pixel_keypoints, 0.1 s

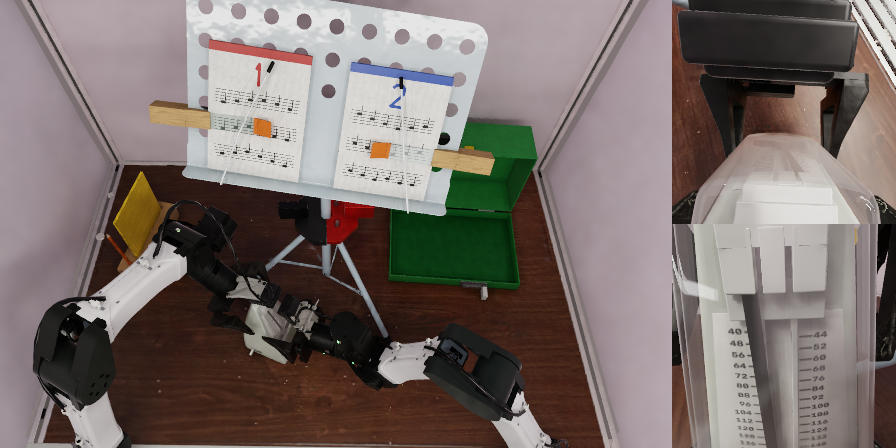R -125 206 1068, -92 -22 33, 37 -78 51, 75. L -154 172 1029, 62 61 50, -35 78 -52, 94. Camera 1113, 1 -53 -85

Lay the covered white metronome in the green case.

R493673501434665510445631490 L375573494406661498431584498
